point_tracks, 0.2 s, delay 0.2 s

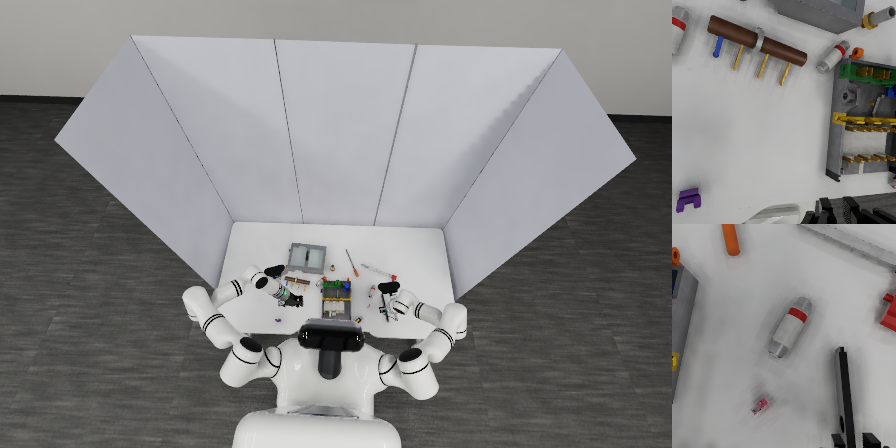R 243 412 1458, -3 34 94, 99 -12 8, 21. L -163 356 1343, 37 50 78, 93 -27 -26, 15. Camera 1504, 1 -50 -87
0: (391.7, 307.7, 1.345)
1: (382.4, 310.3, 1.456)
2: (390.7, 309.1, 1.459)
10: (285.7, 295.7, 1.250)
11: (302.8, 303.6, 1.339)
12: (295.7, 305.2, 1.348)

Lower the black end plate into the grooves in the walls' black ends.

0: (391.2, 308.3, 1.357)
1: (383.9, 310.6, 1.469)
2: (388.0, 310.0, 1.471)
10: (285.8, 295.7, 1.249)
11: (302.7, 303.6, 1.339)
12: (295.8, 305.1, 1.348)
